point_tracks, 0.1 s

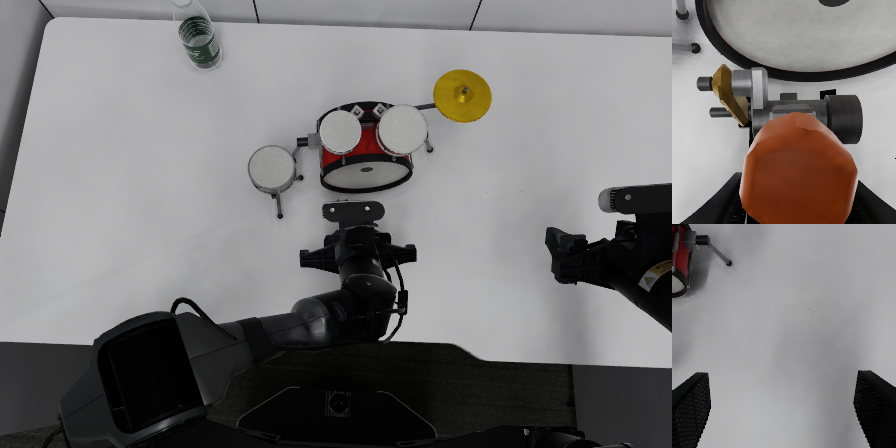R 290 13 609, -7 -33 94, 99 -9 5, 76. L 29 21 820, -3 -34 94, 100 -5 1, 45. Camera 864, 0 -27 -96
0: (656.7, 280.8, 0.496)
1: (548.7, 239.3, 0.607)
2: (629.8, 231.8, 0.611)
10: (360.4, 270.7, 0.707)
11: (375.7, 236.7, 0.820)
12: (333.9, 239.0, 0.819)

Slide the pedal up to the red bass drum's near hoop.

0: (656.7, 280.8, 0.496)
1: (548.9, 239.3, 0.607)
2: (629.9, 231.7, 0.611)
10: (371.1, 267.3, 0.720)
11: (370.8, 234.9, 0.833)
12: (358.0, 235.7, 0.833)
